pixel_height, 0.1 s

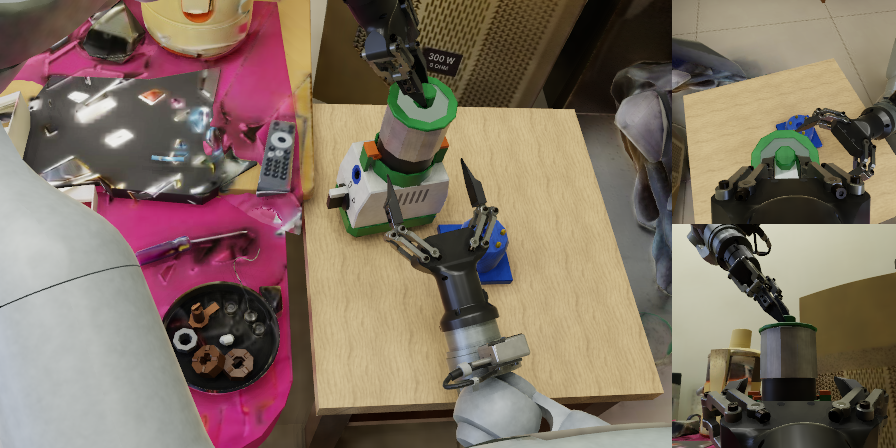R 205 702 508, -31 -34 89, 95 0 32, 96. L 183 618 554, 56 82 -11, -20 1 -98, 22. Camera 869, 12 85 51, 99 -14 0

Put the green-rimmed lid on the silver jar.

R426170167500500500501 L422093250500500500515
